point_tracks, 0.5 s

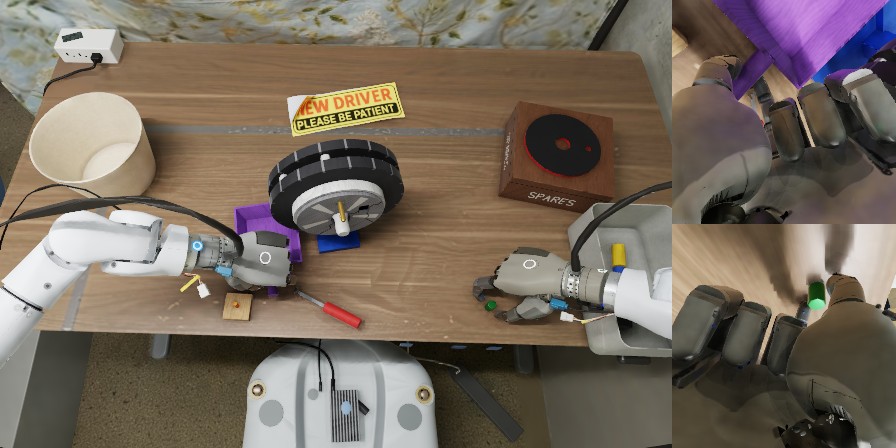R 295 155 816, -10 54 84, 64 68 -36, 29, tips -36 -153 234, -33 -191 234, -9 -152 134, 12 -153 130, 32 -156 123. L -121 108 817, -5 17 98, 97 -24 9, 15, tips -50 156 225, -51 182 227, -23 155 128, -2 156 126, 18 165 120. Camera 823, 0 -41 -91
0: (520.5, 278.5, 0.715)
1: (481.5, 296.2, 0.825)
2: (501.5, 315.7, 0.807)
3: (-0.036, -0.153, 0.234)
4: (-0.033, -0.191, 0.234)
5: (-0.009, -0.152, 0.134)
6: (0.012, -0.153, 0.130)
7: (0.032, -0.156, 0.123)
10: (265.2, 278.1, 0.698)
11: (281.2, 278.4, 0.818)
12: (262.9, 283.1, 0.815)
13: (-0.050, 0.156, 0.225)
14: (-0.051, 0.182, 0.227)
15: (-0.023, 0.155, 0.128)
16: (-0.002, 0.156, 0.126)
17: (0.018, 0.165, 0.120)

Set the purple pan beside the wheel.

0: (522.6, 276.9, 0.708)
1: (482.3, 294.4, 0.818)
2: (503.7, 315.3, 0.799)
10: (266.8, 279.0, 0.700)
11: (278.7, 279.6, 0.820)
12: (268.4, 282.1, 0.818)
